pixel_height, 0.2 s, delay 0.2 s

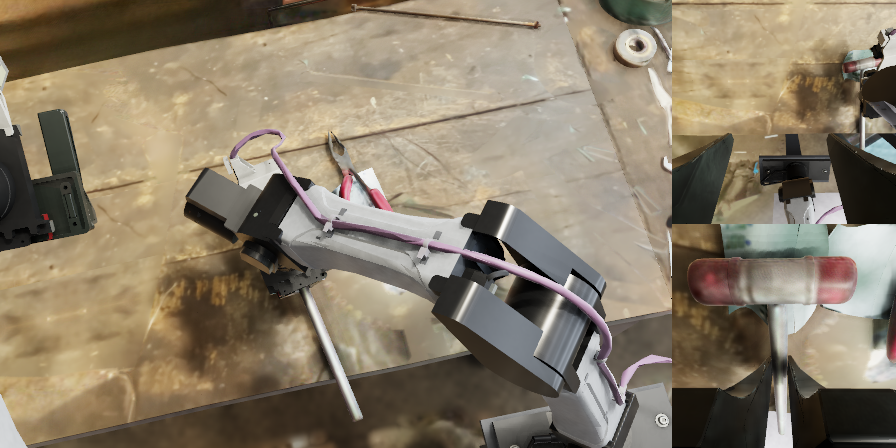R -105 826 233, -8 97 21, 92 -1 38, 14. L -310 549 216, -8 88 48, 98 -1 18, 87. Camera 856, -7 93 35, 100 7 0

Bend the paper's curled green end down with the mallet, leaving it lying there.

R300281030500500500524 L039219307500500500500
